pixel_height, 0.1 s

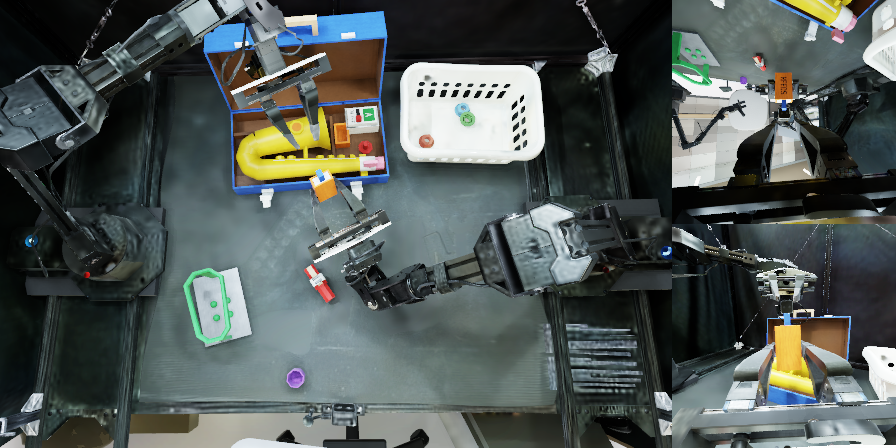R -35 687 218, -43 -36 83, 89 -2 46, 35. L -62 603 273, 35 61 -71, 89 3 45, 25. Camera 860, -2 98 22, 100 2 0

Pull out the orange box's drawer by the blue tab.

R324185183500501503465 L305139257500500500499
